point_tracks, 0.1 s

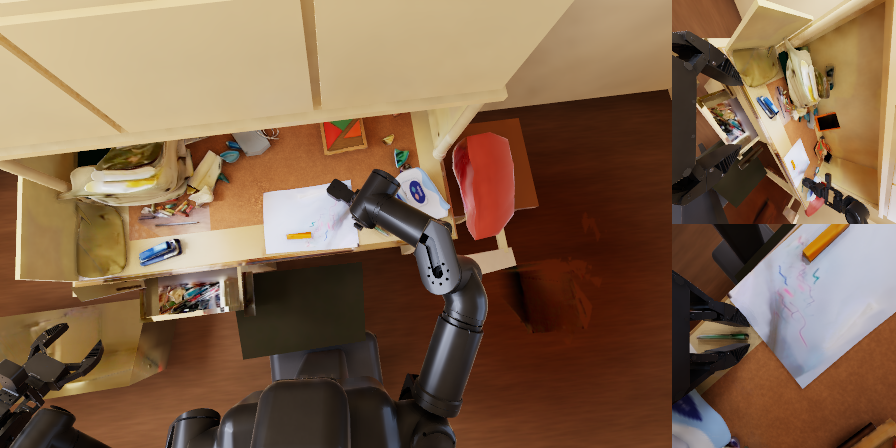R 87 -13 1190, -1 18 98, 55 -82 15, 29. L -617 263 930, 32 -62 72, 92 40 -7, 94. Camera 1187, 0 -18 -98
0: (366.5, 212.0, 1.072)
1: (359.2, 226.2, 1.187)
2: (367.4, 213.7, 1.194)
10: (47.1, 372.4, 0.844)
11: (109.2, 338.5, 0.926)
12: (69.4, 319.5, 0.934)

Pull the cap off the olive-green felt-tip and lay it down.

0: (366.2, 212.3, 1.075)
1: (359.0, 226.3, 1.190)
2: (367.0, 214.1, 1.197)
